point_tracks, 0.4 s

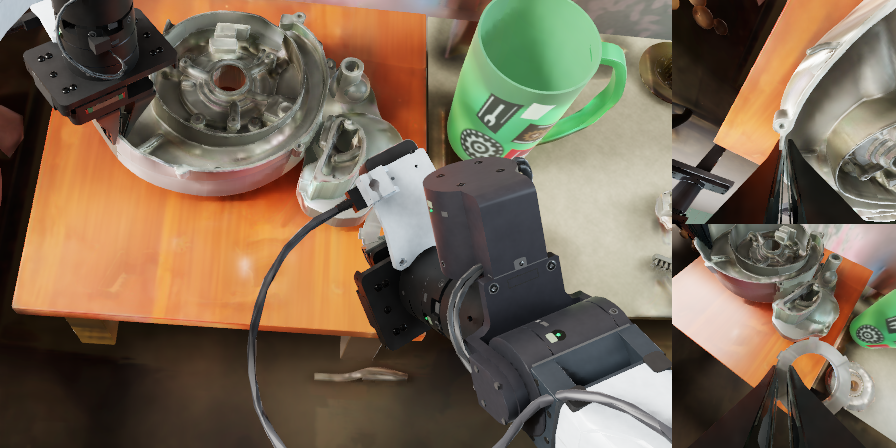R 36 23 672, -40 -22 89, 84 -47 26, 13. L -193 -85 714, -12 54 83, 78 -47 42, 7. Camera 697, 10 -39 -91
0: (457.7, 295.4, 0.565)
1: (362.8, 261.5, 0.667)
2: (396.8, 242.1, 0.676)
10: (96.5, 23.5, 0.615)
11: (126.8, 120.2, 0.720)
12: (99.4, 133.0, 0.709)

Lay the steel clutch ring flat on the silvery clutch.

0: (568.3, 280.1, 0.601)
1: (461.2, 259.3, 0.704)
2: (488.0, 241.7, 0.713)
10: (83.8, 40.6, 0.624)
11: (121.9, 126.5, 0.732)
12: (101.7, 136.9, 0.726)
